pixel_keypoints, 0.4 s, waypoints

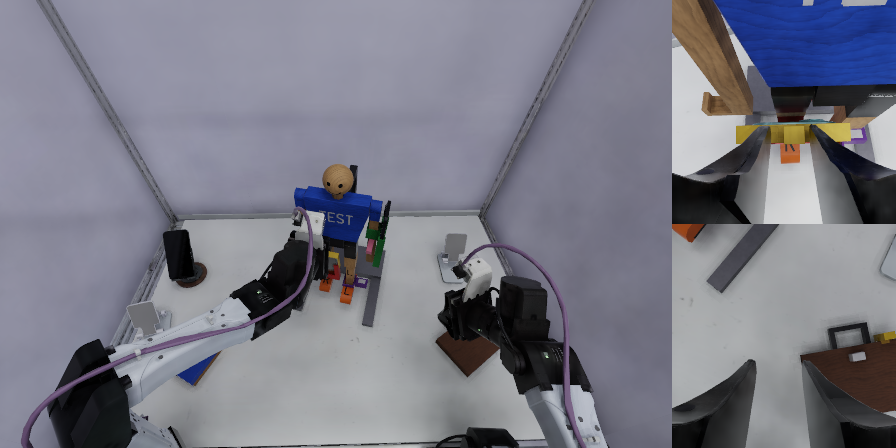R 247 193 679, -32 -15 93, 92 -28 27, 36. L -42 64 743, 23 -51 83, 97 16 -17, 28. Camera 836, 0 -69 -72

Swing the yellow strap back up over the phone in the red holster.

R655672500601639499623624501 L467589500488540503478538498
